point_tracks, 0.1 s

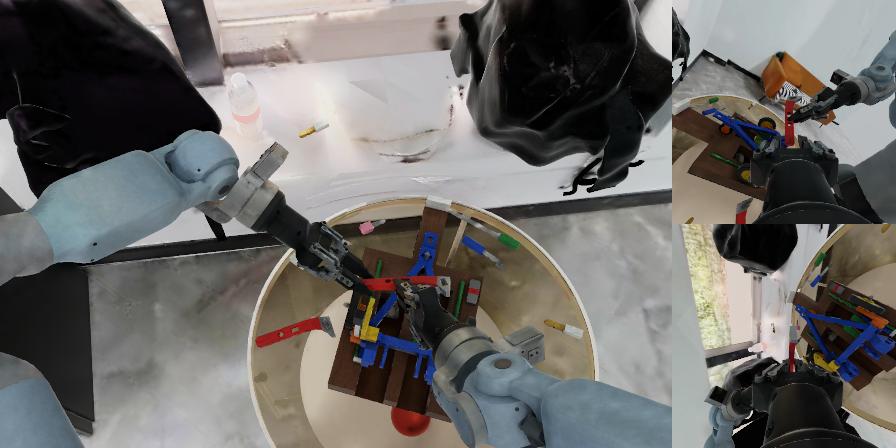R 91 89 988, -33 -36 87, 17 89 43, 10. L 47 89 1001, 80 59 15, -17 45 -88, 35. Camera 1232, 0 -40 -92
0: (435.6, 324.8, 0.883)
1: (396.5, 276.1, 0.981)
2: (399.2, 293.5, 0.994)
10: (302.9, 236.7, 0.983)
11: (365.5, 293.9, 0.977)
12: (370.2, 274.2, 1.025)

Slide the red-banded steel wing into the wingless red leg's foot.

0: (435.5, 324.8, 0.883)
1: (396.9, 279.2, 0.983)
2: (398.7, 290.8, 0.992)
10: (302.9, 236.8, 0.983)
11: (367.1, 287.5, 0.992)
12: (368.8, 280.4, 1.010)
